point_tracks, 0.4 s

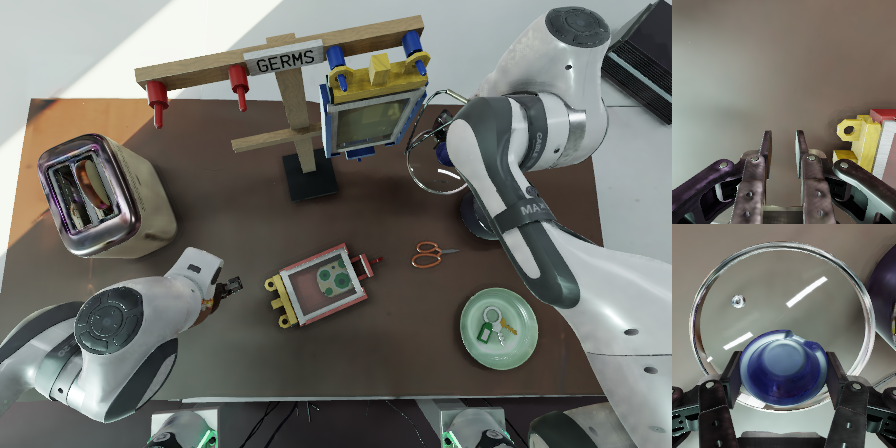R 259 -160 648, -3 16 99, 77 64 -8, 64. L -257 156 648, -2 15 99, 92 -37 8, 24. Camera 763, 2 -15 -99
0: (476.2, 128.4, 0.530)
1: (434.5, 143.2, 0.651)
2: (463.5, 165.7, 0.644)
10: (200.7, 297.4, 0.530)
11: (233.4, 288.1, 0.650)
12: (215.1, 295.6, 0.646)

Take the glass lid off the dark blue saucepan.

0: (456.9, 132.7, 0.575)
1: (428.6, 150.0, 0.696)
2: (442.3, 161.5, 0.692)
10: (200.9, 297.4, 0.530)
11: (233.4, 288.1, 0.650)
12: (215.3, 295.6, 0.647)
